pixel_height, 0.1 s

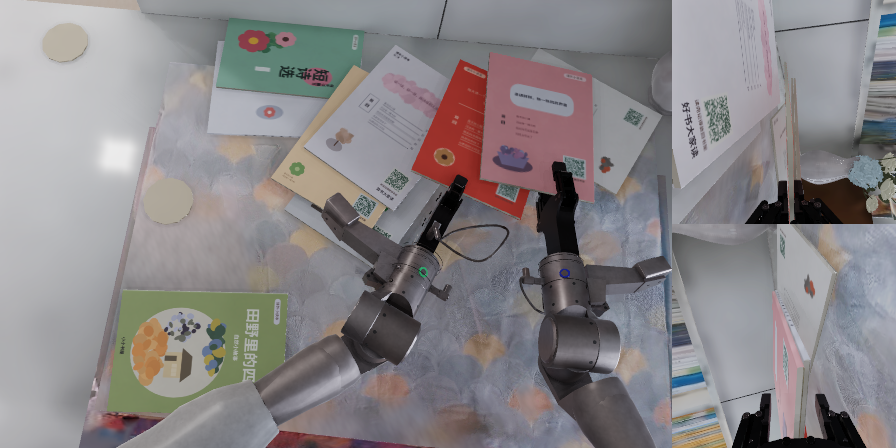R 315 914 393, 5 23 97, -15 96 -22, 42. L 176 900 381, 47 22 86, 17 -97 16, 5. Camera 962, 0 94 34, 100 0 0

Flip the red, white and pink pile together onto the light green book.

R552179050504500499458 L459184063500500500495
